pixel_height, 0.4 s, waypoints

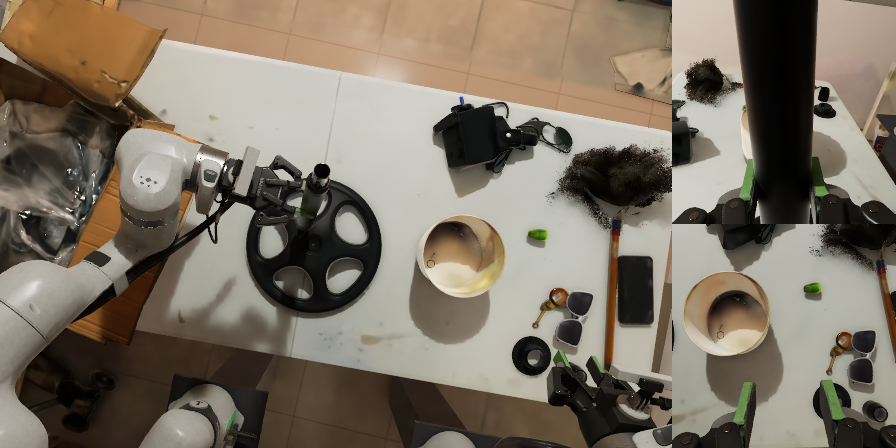R 396 776 -192, 9 86 50, 99 0 -17, 50. L -45 876 78, 94 19 -27, -25 -15 -96, 38. Camera 1194, 0 100 4, 100 0 0

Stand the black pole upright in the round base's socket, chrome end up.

R577362417500498500499 L308220311497500488463
